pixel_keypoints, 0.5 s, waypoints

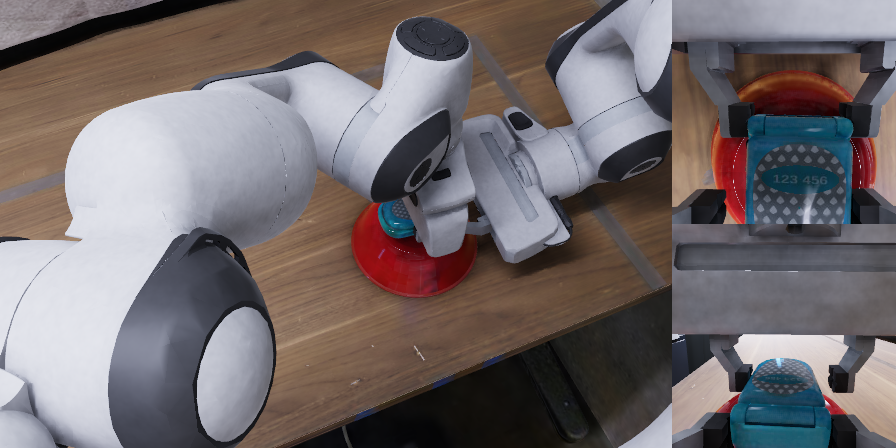R 138 -23 987, -93 35 -3, -32 -80 52, 52. L 91 -22 973, 0 54 84, 32 80 -51, 65. Camera 883, 0 -55 -84

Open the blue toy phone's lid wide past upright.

R698422500620503502600443498 L580390492583521494560444492
